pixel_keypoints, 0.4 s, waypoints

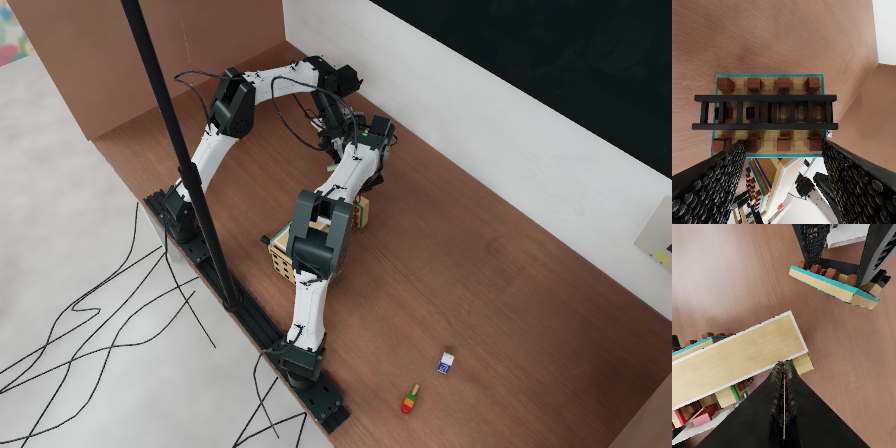R 38 -89 1173, -19 22 96, 90 -36 26, 0. L 38 -188 1285, 42 84 34, 72 -7 -69, 77. Camera 1070, 0 -59 -81

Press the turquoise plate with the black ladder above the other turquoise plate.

R527424501512449501519445501 L474333505505385514488399476
